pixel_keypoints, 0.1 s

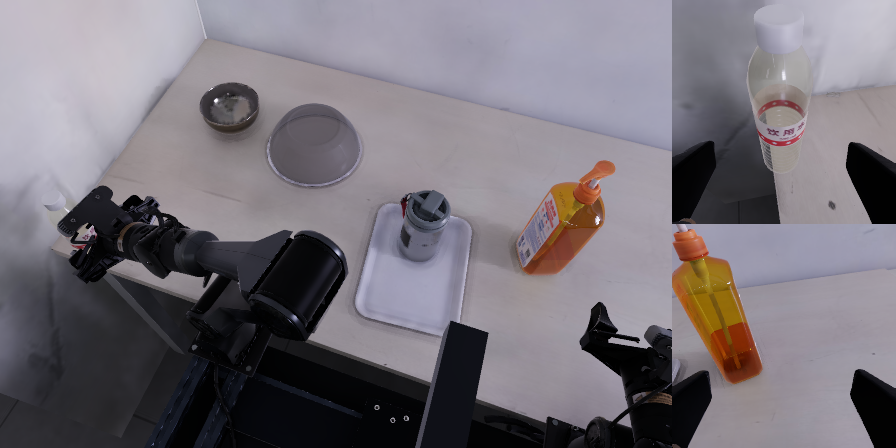R 438 150 706, 29 -58 76, 93 37 -7, 100. L -389 16 796, -73 -8 68, 50 -74 46, 94. Camera 851, 0 -52 -85

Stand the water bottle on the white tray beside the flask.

R812755500 L297520494287472490239545492
